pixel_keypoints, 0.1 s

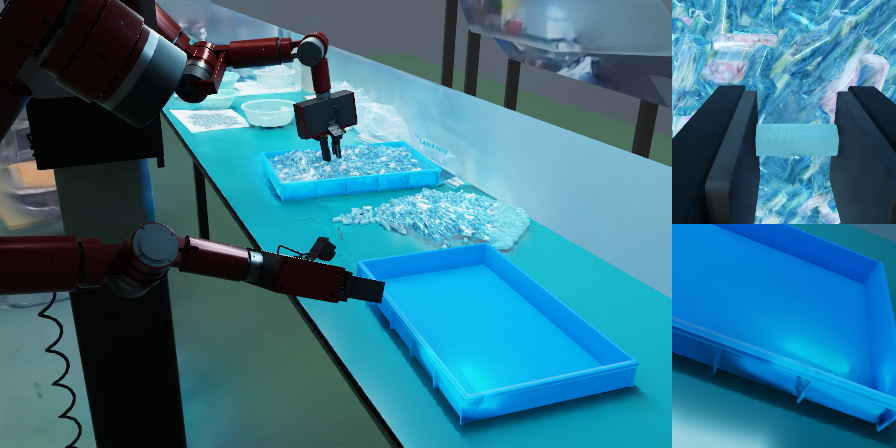R 27 84 902, 86 21 46, 46 4 -89, 78. L -11 -177 1700, 13 90 42, -85 32 -42, 20. Camera 584, 0 -92 -39

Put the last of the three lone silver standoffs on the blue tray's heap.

R440570500504587498538600502 L490322528493391528502386527
